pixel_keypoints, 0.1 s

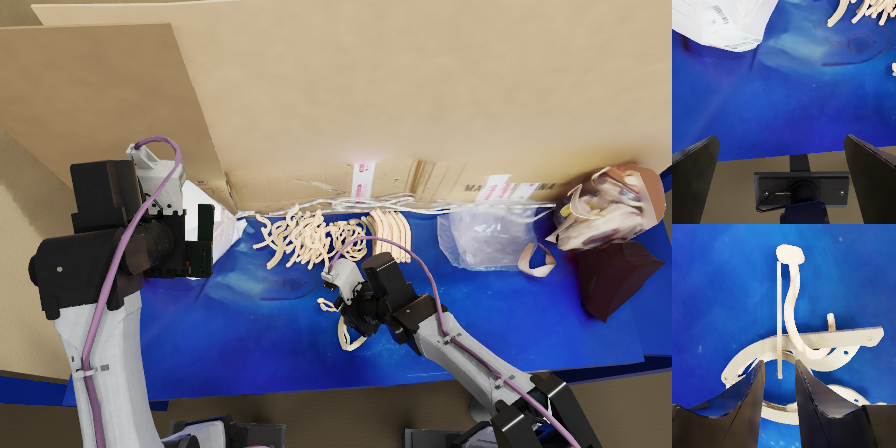R 27 196 877, -61 13 78, 51 -69 52, 21. L -239 49 643, 1 -10 100, 100 4 0, 87. Camera 921, 1 -42 -91

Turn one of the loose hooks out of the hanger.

R553644500509649502517630498 L309573500
